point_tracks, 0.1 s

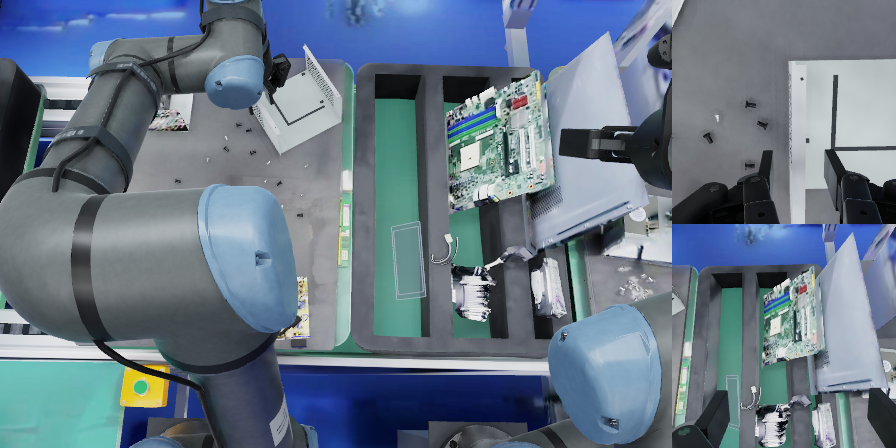R 301 -88 608, 2 -18 98, 100 4 -1, 88. L -142 -224 1031, 0 32 95, 86 -49 17, 37. Camera 992, 0 -32 -95
0: (675.8, 147.5, 0.490)
1: (562.6, 141.3, 0.609)
2: (661.8, 144.7, 0.608)
10: (249.8, 64.0, 0.917)
11: (272.6, 95.8, 1.035)
12: (245.7, 109.6, 1.026)

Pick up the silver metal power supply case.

10: (250.8, 68.1, 0.927)
11: (273.2, 99.3, 1.045)
12: (246.6, 113.0, 1.036)
